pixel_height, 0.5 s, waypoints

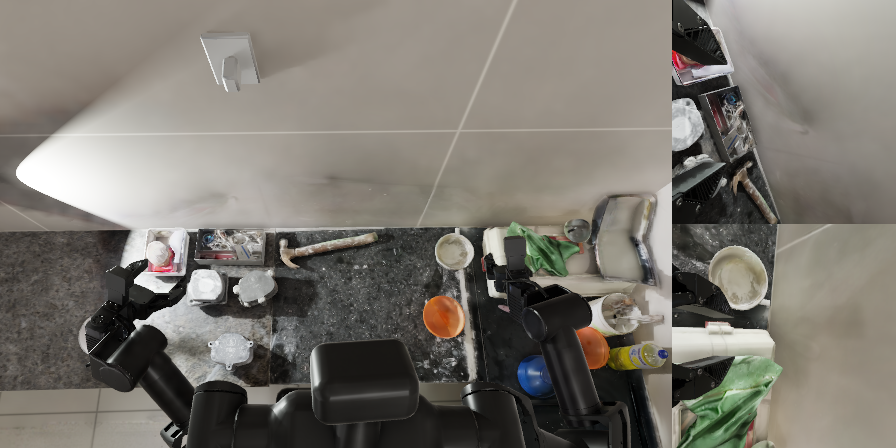R 445 1246 387, 13 76 63, 98 -18 2, 46. L -424 1143 331, 29 58 76, 93 2 -37, 103. Camera 1434, -1 93 36, 100 1 0

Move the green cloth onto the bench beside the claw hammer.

R520241200502501500502
